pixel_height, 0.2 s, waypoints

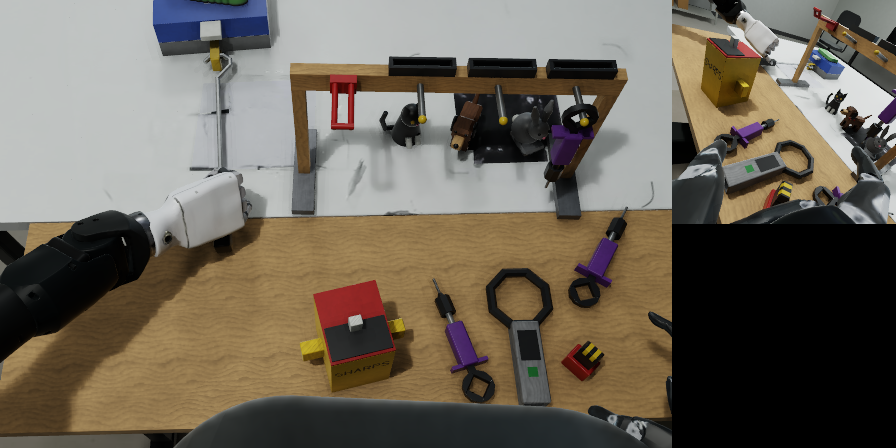R 294 718 199, -75 28 60, 49 -37 79, 97, tips 5 80 162, 3 191 169, 0 109 113, -18 110 112, -34 114 112. L -154 850 469, -4 75 66, 100 -3 9, 22, tips 15 94 167, 16 141 173, 13 100 115, 31 105 113, 47 106 109. Camera 872, 0 89 45, 100 0 0

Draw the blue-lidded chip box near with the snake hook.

R626368155 L215216020499502500479t500500500i500500500
